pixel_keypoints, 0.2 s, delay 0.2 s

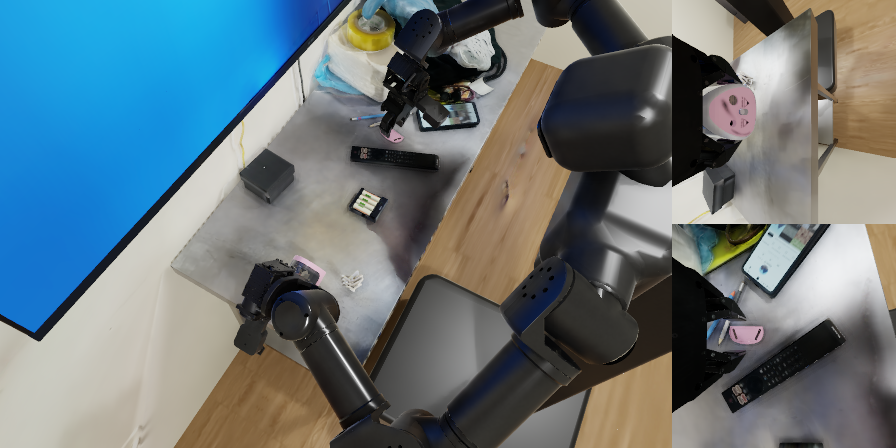R 153 -264 1328, -8 43 90, -69 62 -36, 48. L -75 126 1043, 26 4 96, -86 -43 25, 77. Camera 1059, 0 -50 -87

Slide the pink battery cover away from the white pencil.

R563322518564353517546376515 L445594500450574498481601502
